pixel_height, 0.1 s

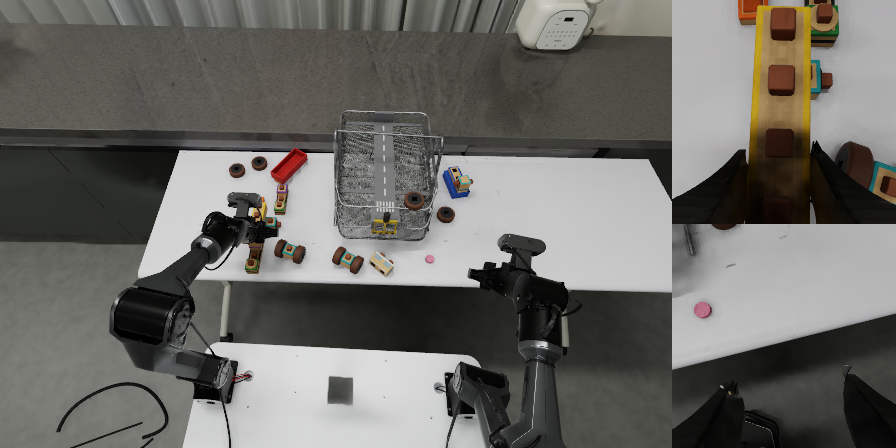R 349 737 320, 12 85 51, 97 0 -24, 55. L -223 832 490, 3 87 49, 100 -1 -6, 31. Camera 938, -1 85 53, 100 1 0

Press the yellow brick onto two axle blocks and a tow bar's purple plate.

R500273202503501497501 L260234094499499500486
